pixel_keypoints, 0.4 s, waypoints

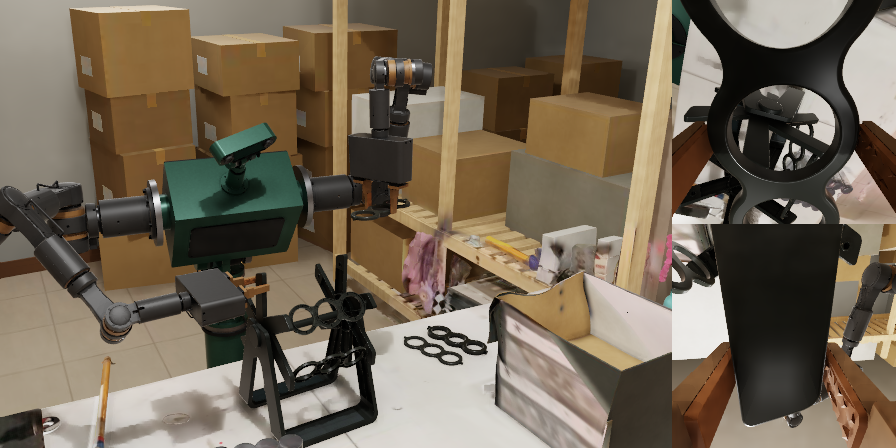R -155 120 1448, 86 -17 48, -51 -35 79, 33. L 96 -40 1551, 3 96 29, 76 17 -63, 59. Base. Head 19 44. Camera 932, 0 -94 -34

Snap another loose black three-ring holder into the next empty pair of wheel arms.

R367610500428596502419583498 L491426456497514463487508450 B500500501 E499499
